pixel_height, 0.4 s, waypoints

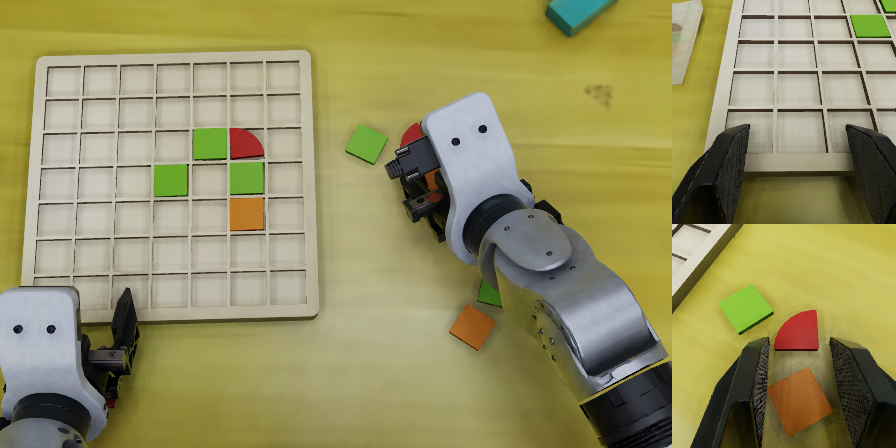R 67 691 276, -37 59 72, 89 1 45, 32. L -181 689 165, 0 55 84, 100 0 0, 53. Camera 705, 0 95 31, 100 0 0

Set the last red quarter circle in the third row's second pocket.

R423161006500501500485 L094318000493502501500
